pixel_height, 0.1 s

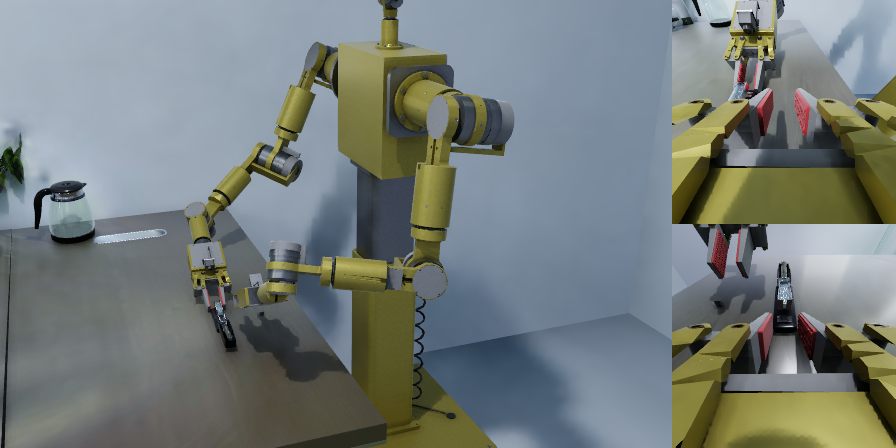R -302 855 1755, 27 40 -87, -96 0 -29, 28. L -210 816 1697, -29 47 83, 95 1 33, 25. Base. Camera 872, 0 34 94, 100 0 0

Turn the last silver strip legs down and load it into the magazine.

R216304017500500500488 L253302051507499502501
